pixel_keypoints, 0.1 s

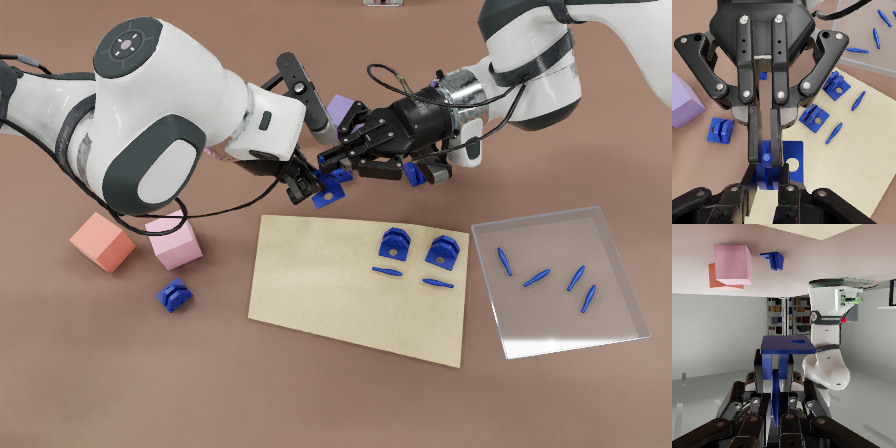R -9 -84 800, -89 41 -17, 44 78 -44, 8. L -33 -59 825, 43 28 86, 39 80 -46, 19. Camera 876, -5 -46 -88

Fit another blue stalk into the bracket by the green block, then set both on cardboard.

R571355500490399498497415502 L432393511481449515475433505
